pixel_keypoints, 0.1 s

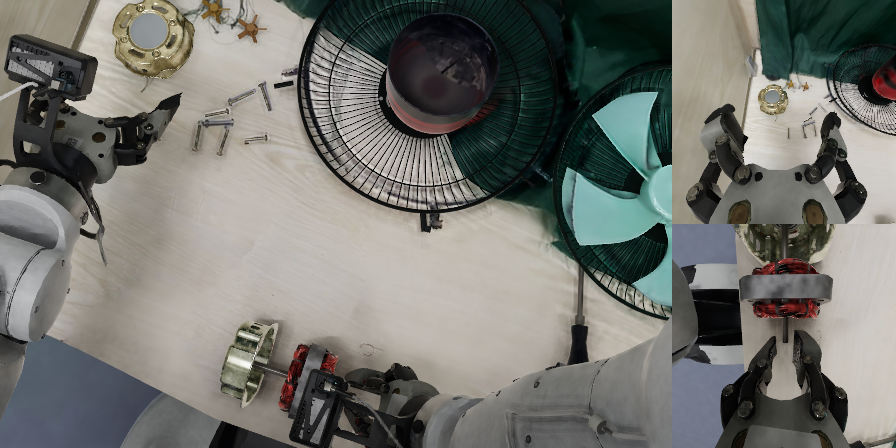R 23 188 871, -51 -3 86, 30 -94 15, 22. L -215 -143 806, 26 -78 57, 95 30 -3, 107. Camera 926, 0 -16 -99

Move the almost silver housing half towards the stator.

R612812493537799496552738497 L248344546352266559242226563
